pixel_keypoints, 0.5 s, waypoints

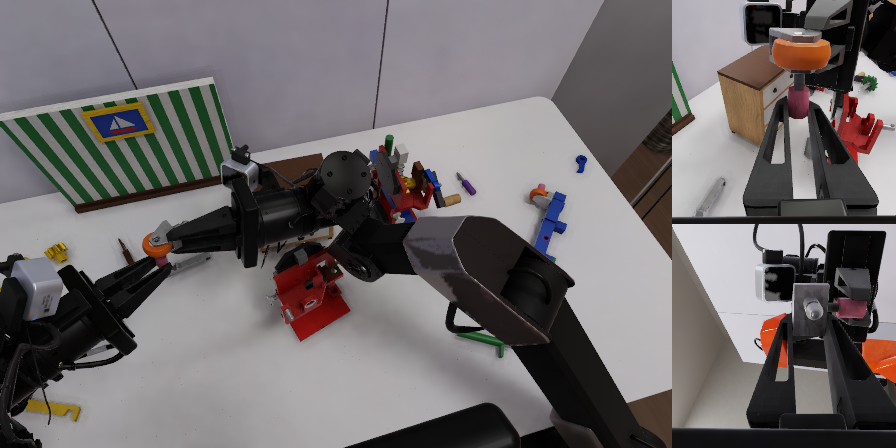R -172 19 475, -89 23 -39, -15 65 74, 18. L -200 48 492, 70 -58 42, 72 58 -40, 11. Camera 663, 0 -52 -85

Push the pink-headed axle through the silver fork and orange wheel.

R446489500343517514345535485 L218665479327561485317545476
